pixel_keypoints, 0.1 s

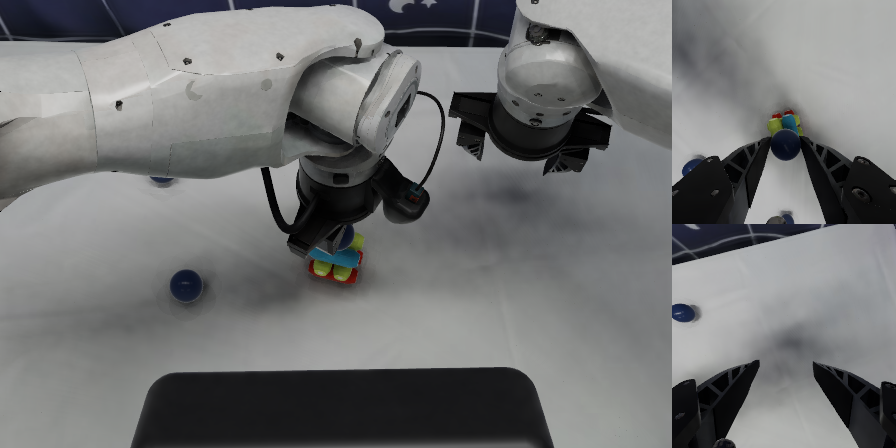R 180 -62 900, 4 31 95, 97 23 -11, 64. L 1 5 882, -1 46 89, -51 76 -40, 34. Camera 867, 1 -47 -88

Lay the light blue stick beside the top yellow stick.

R696334500636396500717424500 L502416505496520512506497497
